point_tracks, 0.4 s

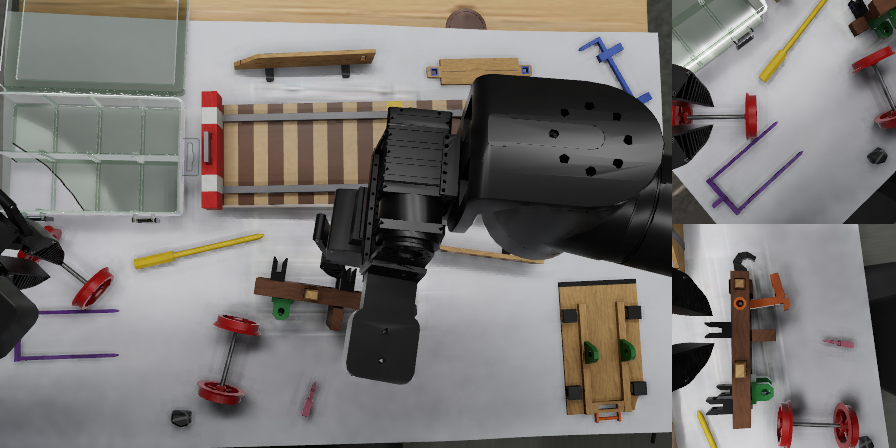R 19 43 609, -12 30 95, -98 -15 -8, 22. L -297 37 591, 11 21 97, -65 75 -8, 15. Camera 699, 9 -7 -99
0: (376.8, 233.0, 0.496)
1: (374.9, 268.9, 0.611)
2: (334.6, 262.8, 0.607)
10: (-49.4, 239.9, 0.474)
11: (28.1, 274.4, 0.589)
12: (52.2, 248.3, 0.592)

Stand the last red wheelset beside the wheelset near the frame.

0: (377.1, 232.8, 0.496)
1: (375.4, 268.8, 0.611)
2: (334.4, 262.6, 0.607)
10: (-43.7, 239.8, 0.488)
11: (31.2, 275.2, 0.603)
12: (54.4, 248.4, 0.606)
